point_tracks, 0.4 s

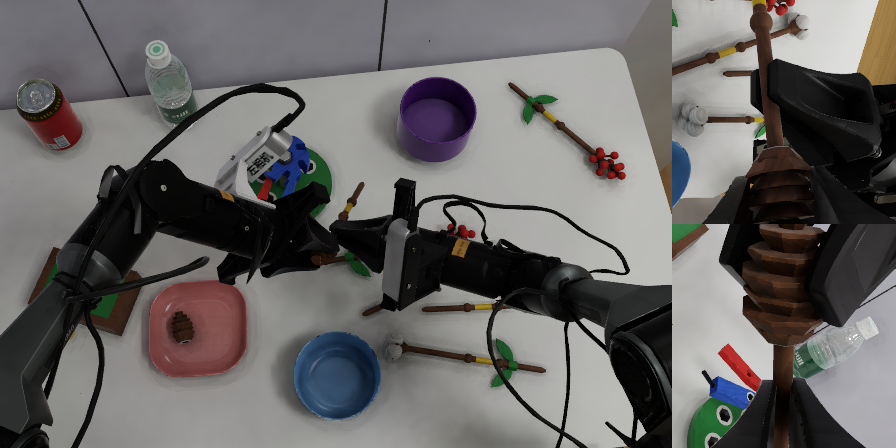R 6 10 886, -91 -25 32, 7 -88 -47, 7. L -19 29 838, 70 25 67, 67 -55 -50, 28. Camera 1018, 0 -35 -94
0: (438.5, 258.9, 0.848)
1: (340.4, 242.3, 0.892)
2: (342.1, 222.4, 0.880)
10: (233.5, 223.7, 0.758)
11: (332.9, 238.4, 0.826)
12: (304.7, 261.5, 0.850)

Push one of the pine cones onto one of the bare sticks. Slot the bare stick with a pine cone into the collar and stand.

0: (438.8, 259.3, 0.848)
1: (340.8, 240.1, 0.891)
2: (342.1, 225.4, 0.882)
10: (236.3, 220.0, 0.765)
11: (326.5, 242.7, 0.839)
12: (314.8, 252.3, 0.849)
